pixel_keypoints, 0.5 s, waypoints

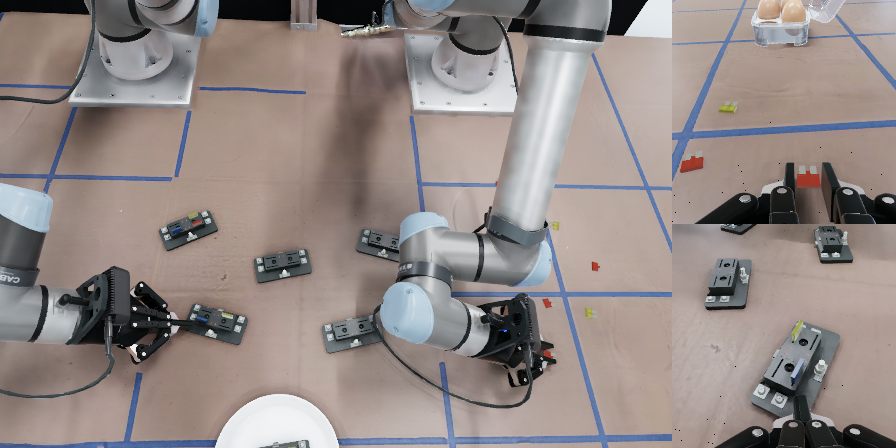R -250 165 788, 68 22 70, 22 85 -47, 0. L 349 216 804, 84 32 45, -6 87 -50, 22. Camera 798, 6 -50 -86

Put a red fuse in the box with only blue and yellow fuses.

R274642500348640501348661498 L659671500709703507707685493
